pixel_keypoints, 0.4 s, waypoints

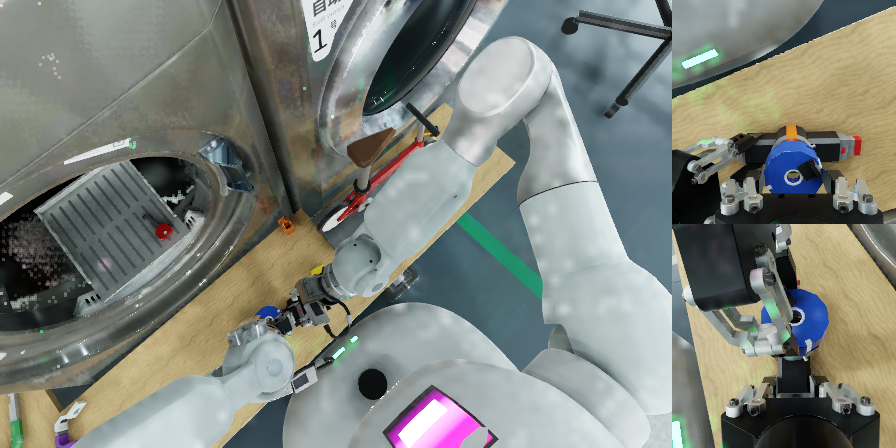R -101 207 900, -46 45 77, -39 -88 28, 36. L -141 208 841, -12 4 99, -93 35 -12, 61. Camera 1180, 0 -31 -95

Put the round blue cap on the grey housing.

R478611500460647503453622498 L432665514420654514449637511
